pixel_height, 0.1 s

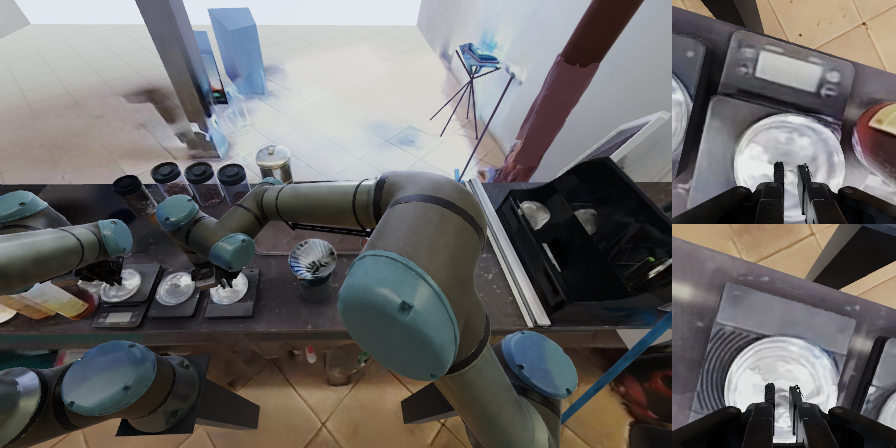R -303 715 357, 0 100 0, -96 0 -28, 14. L -620 711 362, 0 100 1, -96 0 -29, 13. Camera 772, 1 78 63, 100 -1 0

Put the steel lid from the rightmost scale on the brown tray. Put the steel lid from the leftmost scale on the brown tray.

R226282065500500500486 L113279067500500500487
